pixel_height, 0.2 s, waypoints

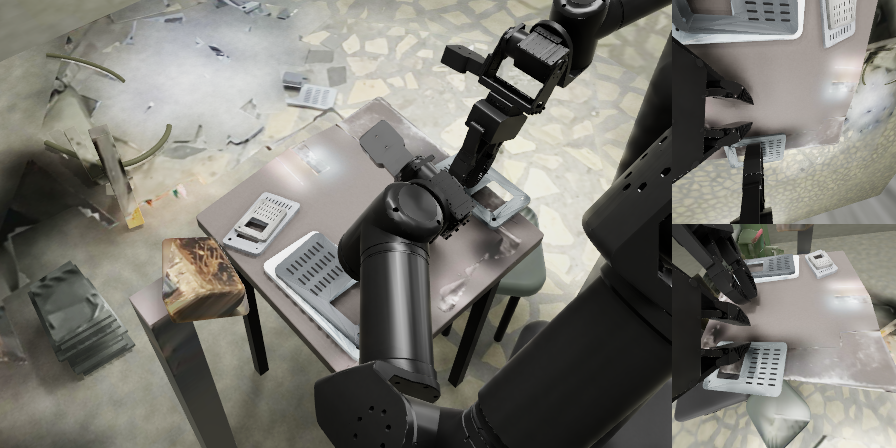R 208 820 705, -33 90 -28, 68 43 59, 30. L 143 819 635, 10 85 51, 77 -39 50, 31. Camera 873, 0 80 60, 100 0 0

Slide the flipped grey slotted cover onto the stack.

R479172053500501499500 L442203054499501499499
